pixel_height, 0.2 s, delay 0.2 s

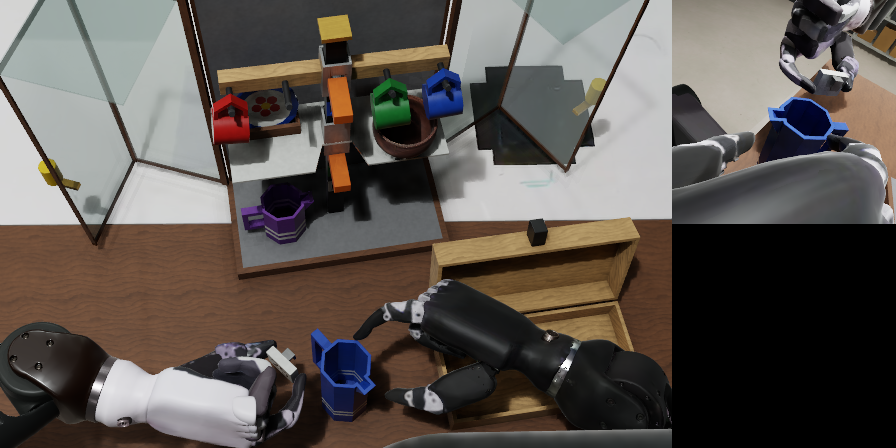R 42 738 236, -86 36 -37, -48 -30 82, 55, tips -26 82 166, -28 157 171, -36 102 114, -47 103 106, -63 105 95. L -48 733 238, 64 33 70, 70 14 -71, 30, tips 15 104 154, 13 160 153, 27 113 100, 43 111 100, 65 111 101. Camera 858, 0 89 46, 100 0 0

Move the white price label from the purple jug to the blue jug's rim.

R381368120500500500506t500500500i500499500 L295386127499509501485t500500500i500500500m500500500
